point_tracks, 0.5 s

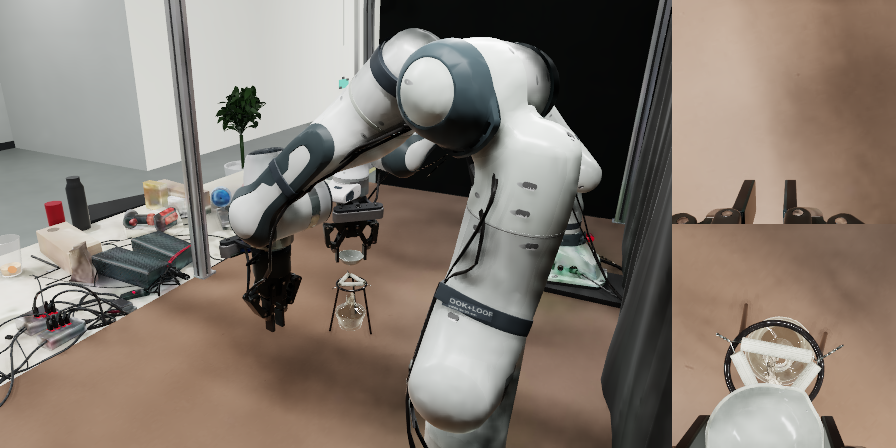R 38 87 1348, 0 93 37, -98 7 -18, 67. L -123 197 1049, 0 93 37, 68 -27 69, 21. Camera 757, 0 -93 -36
0: (351.0, 214.1, 1.304)
1: (367.0, 256.1, 1.356)
2: (334.2, 259.0, 1.340)
10: (272.2, 268.3, 1.005)
11: (282.5, 317.9, 1.063)
12: (267.2, 326.0, 1.035)

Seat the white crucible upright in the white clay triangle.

0: (351.6, 227.4, 1.295)
1: (360.1, 270.0, 1.343)
2: (342.3, 271.6, 1.335)
10: (272.2, 268.3, 1.005)
11: (282.4, 317.9, 1.062)
12: (267.3, 325.9, 1.035)
